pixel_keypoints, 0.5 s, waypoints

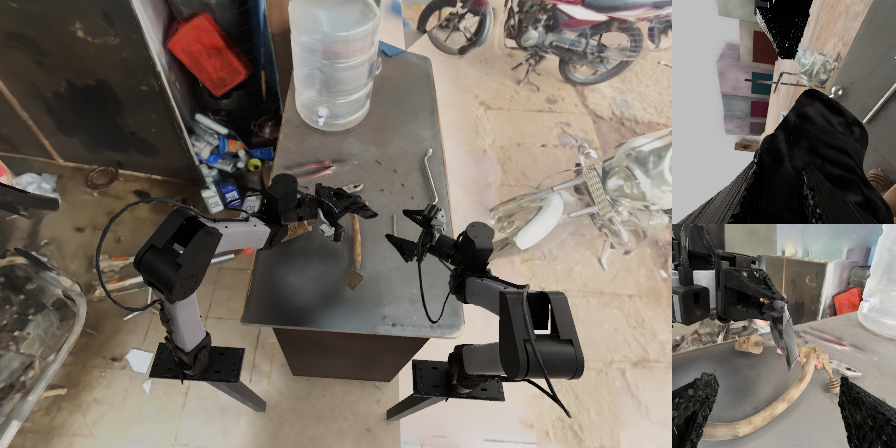R 152 3 885, -83 -44 34, 55 -70 46, 83. L 40 -56 905, 95 -16 27, -10 66 75, 22. Camera 922, 2 -53 -85

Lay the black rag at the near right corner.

R608536501551526500573478503 L469475483519467459519460475
